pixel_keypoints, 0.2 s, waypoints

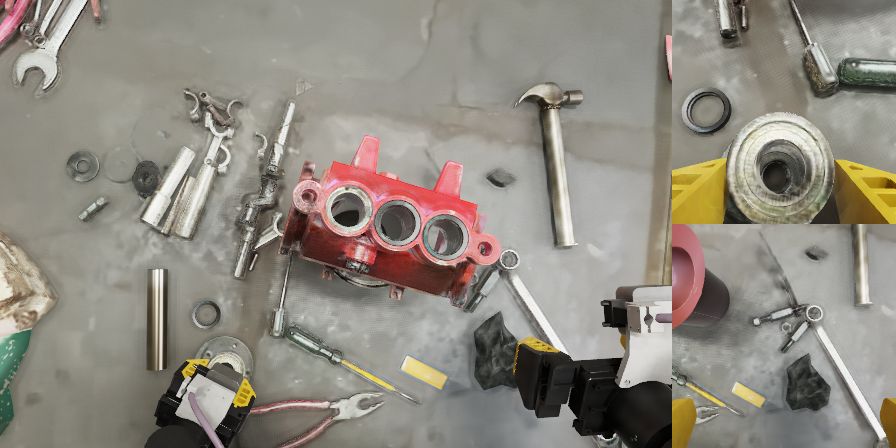R 242 119 504, -10 -37 93, 100 -4 9, 94. L -158 213 713, 27 -53 80, 89 46 0, 52. Camera 808, 7 -10 -99

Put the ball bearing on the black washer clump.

R829817500689686500799676500 L344839531402740529364715527
